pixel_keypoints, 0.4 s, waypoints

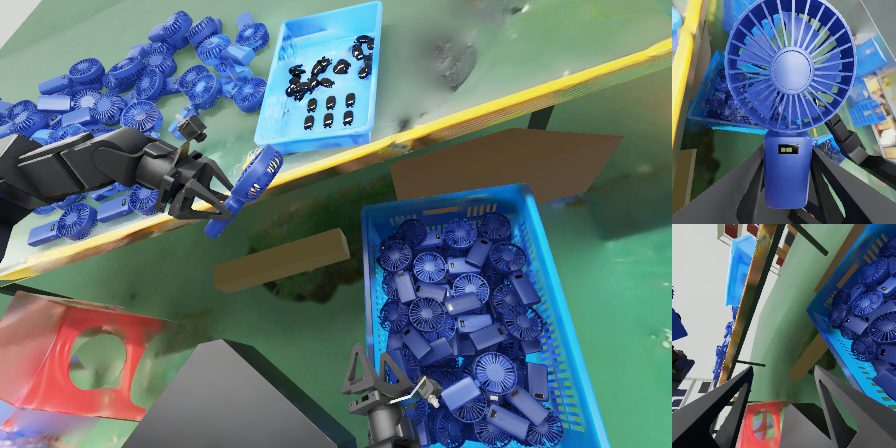R 64 234 617, -15 -71 69, 70 41 58, 71. L -167 -29 547, 87 45 20, -9 54 -83, 47. Camera 561, -28 -42 -86

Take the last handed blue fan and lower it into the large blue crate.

R518764520470667410503648465 L352465482420521461427509399
